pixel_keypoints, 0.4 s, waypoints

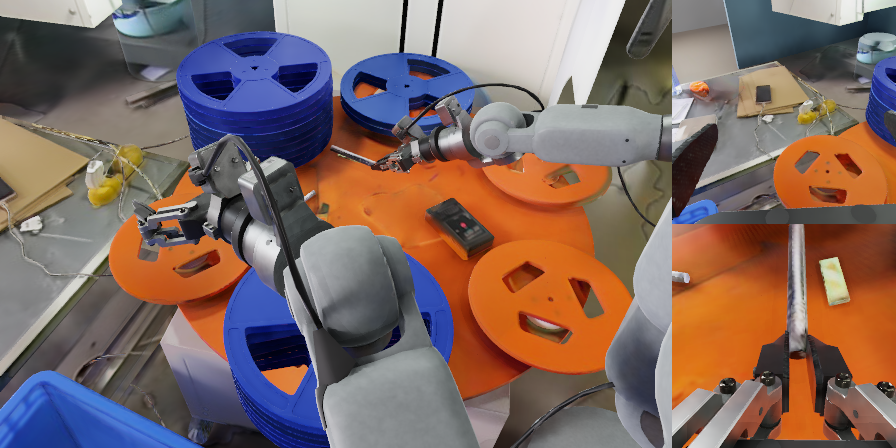R 88 -126 1186, -64 15 76, 55 -60 58, 14. L -187 -49 635, -67 -31 68, 72 -51 48, 100. Camera 808, -1 -70 -72

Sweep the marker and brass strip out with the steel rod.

R567424504525446506529438500
